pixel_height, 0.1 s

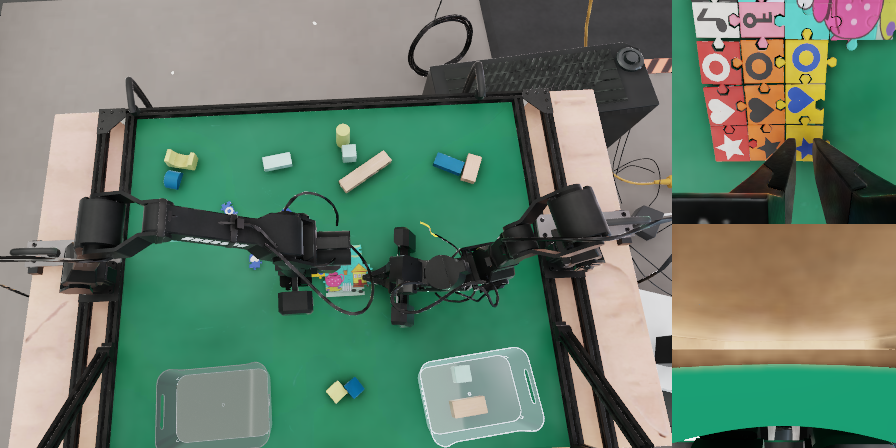R 52 961 182, -90 43 6, -7 0 -100, 0. L -90 952 195, 0 100 0, 6 0 -100, 9. Camera 971, -1 96 29, 100 1 0

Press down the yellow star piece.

R370278004501500497500 L295270030500500500541
